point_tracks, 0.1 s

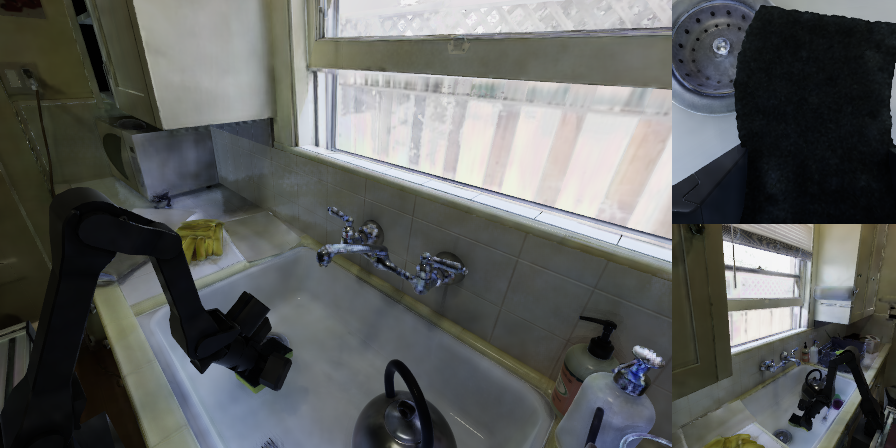R -168 315 699, 22 54 81, 90 21 -38, 53. Camera 503, 2 -89 -46
0: (235.5, 353.3, 0.601)
1: (248.6, 357.8, 0.713)
2: (274.6, 370.2, 0.685)

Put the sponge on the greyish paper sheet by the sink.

0: (233.1, 325.3, 0.609)
1: (246.7, 333.1, 0.721)
2: (271.1, 342.5, 0.697)
